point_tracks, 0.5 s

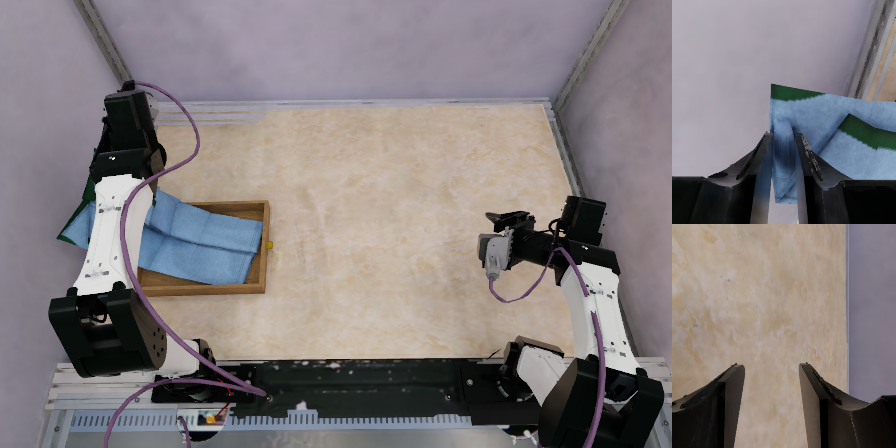R 303 7 905, -68 -24 70, 1 -95 -32, 39. L -436 -116 846, -69 -24 68, 67 15 73, 13. Camera 949, -2 -50 -86
0: (548.4, 243.5, 0.821)
1: (486.4, 241.3, 0.914)
2: (489.7, 213.3, 0.895)
10: (126.1, 172.1, 0.764)
11: (111.2, 163.7, 0.858)
12: (92.8, 159.3, 0.834)

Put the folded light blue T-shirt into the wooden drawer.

0: (548.4, 243.4, 0.821)
1: (486.4, 241.5, 0.914)
2: (489.7, 213.0, 0.895)
10: (142.3, 159.9, 0.727)
11: (112.6, 157.8, 0.808)
12: (101.1, 156.1, 0.792)
